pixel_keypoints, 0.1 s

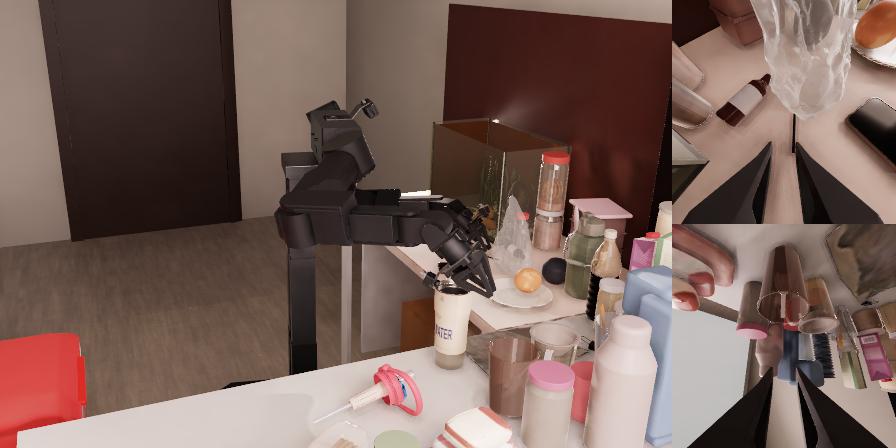R 319 137 1464, 64 76 -4, 42 -31 85, 25. L 496 78 2323, 62 75 -25, -63 28 -72, 26. Base. Camera 896, 0 -94 -34

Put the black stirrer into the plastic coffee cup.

R614533500649605498654591502 L626496500646539502652534499 B500500500
